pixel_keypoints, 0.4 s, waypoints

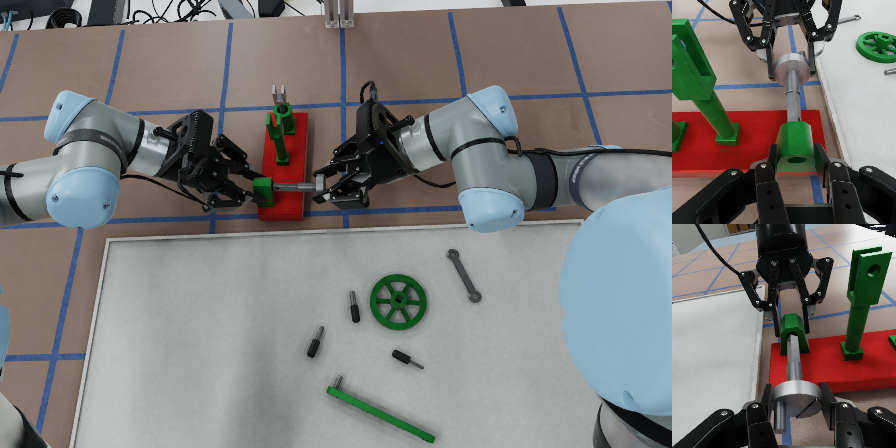R -27 -64 822, -81 29 52, 4 -85 53, 46. L -135 -61 834, 77 28 58, -2 92 -40, 38. Camera 792, -4 -41 -91

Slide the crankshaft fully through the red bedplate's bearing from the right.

R540407499480453513481434487 L358412501422455509423440491
